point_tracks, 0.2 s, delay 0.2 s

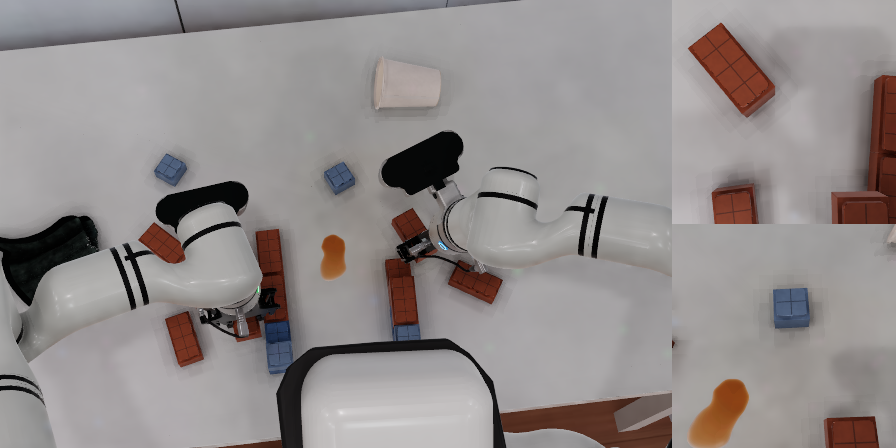R 110 24 1174, -14 12 98, 86 -47 18, 32. L -114 114 1129, -2 29 96, 97 -21 8, 32. Camera 1162, 0 -35 -94
0: (445.7, 232.0, 1.056)
1: (404.4, 251.7, 1.169)
2: (438.1, 232.8, 1.179)
10: (235.4, 294.9, 1.014)
11: (264.5, 310.9, 1.131)
12: (223.7, 319.9, 1.127)

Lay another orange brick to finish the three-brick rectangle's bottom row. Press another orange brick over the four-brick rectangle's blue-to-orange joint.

0: (415.4, 227.6, 1.064)
1: (387.6, 238.7, 1.182)
2: (415.6, 232.4, 1.185)
10: (254.7, 292.9, 1.019)
11: (277.0, 311.1, 1.135)
12: (246.9, 315.4, 1.133)
